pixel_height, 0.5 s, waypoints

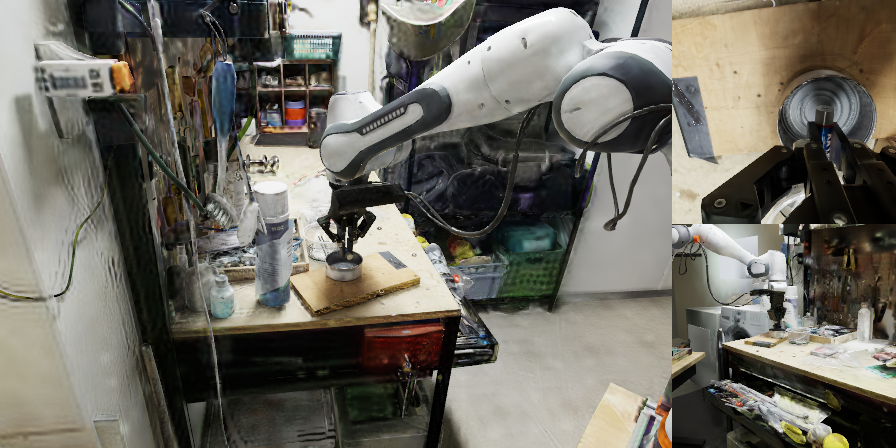R 27 490 870, -1 100 1, -94 0 -34, 14. Camera 564, 0 44 90, 100 -1 0

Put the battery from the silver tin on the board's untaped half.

R332239136499432499486
